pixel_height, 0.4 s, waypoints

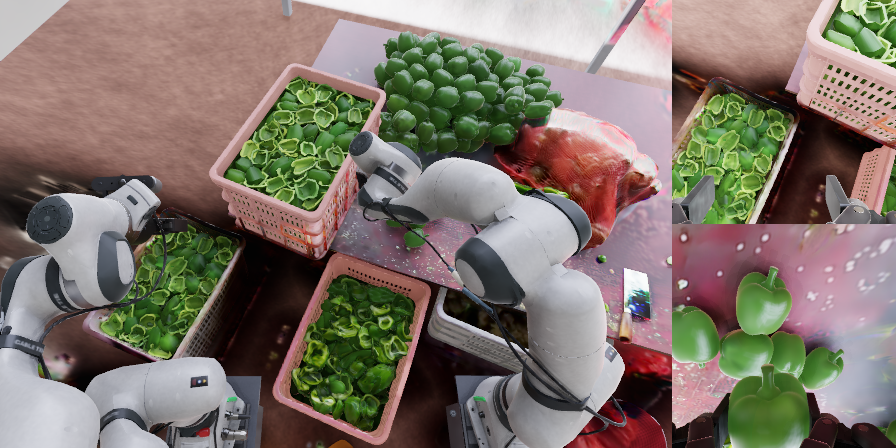R 213 1047 672, 46 88 13, -19 -5 98, 59. L -405 796 428, 2 89 45, 100 -3 2, 89. Camera 1186, -1 88 48, 100 1 0

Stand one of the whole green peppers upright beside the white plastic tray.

R423205153495520527461
